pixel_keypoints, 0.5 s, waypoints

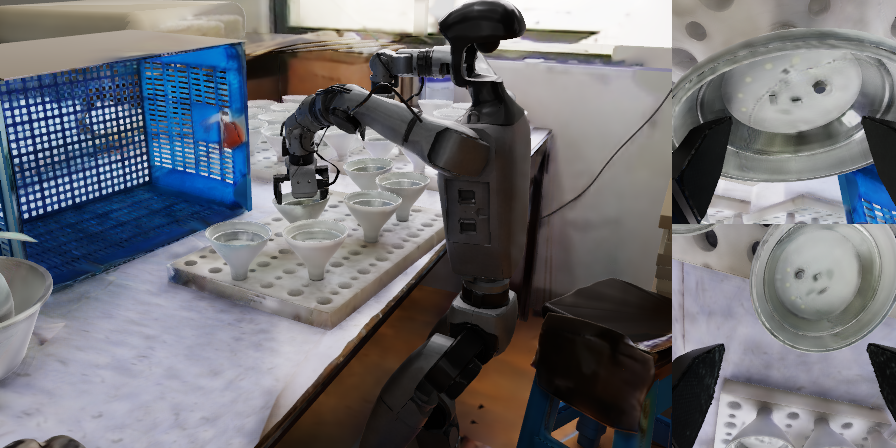R 106 -203 1628, 2 93 36, -96 -9 27, 81. L -72 -44 1434, -4 79 61, -99 4 -12, 78. Camera 590, 0 -93 -36

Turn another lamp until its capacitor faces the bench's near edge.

R545294500567373499523369501 L475398506447483484489467515
